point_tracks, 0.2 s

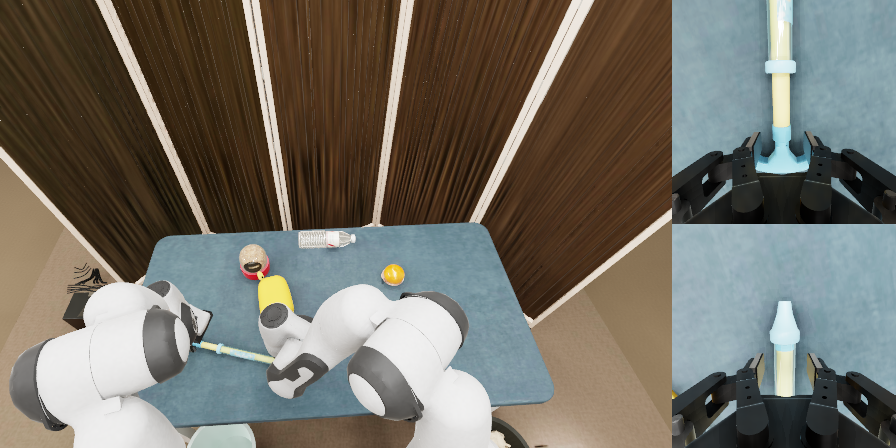R -151 427 1090, -1 64 77, -21 75 -63, 44. L -452 376 1131, -1 64 77, -21 75 -62, 44. Camera 1160, 0 -63 -77
0: (283.3, 347.2, 0.998)
1: (290.4, 351.3, 1.110)
2: (284.4, 371.8, 1.070)
10: (183.4, 325.2, 1.038)
11: (191.1, 350.2, 1.111)
12: (200.2, 331.3, 1.151)

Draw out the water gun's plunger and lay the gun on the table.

0: (283.4, 348.6, 1.004)
1: (290.6, 352.4, 1.117)
2: (284.6, 372.8, 1.077)
10: (183.9, 326.2, 1.045)
11: (191.5, 350.9, 1.118)
12: (200.6, 332.0, 1.158)
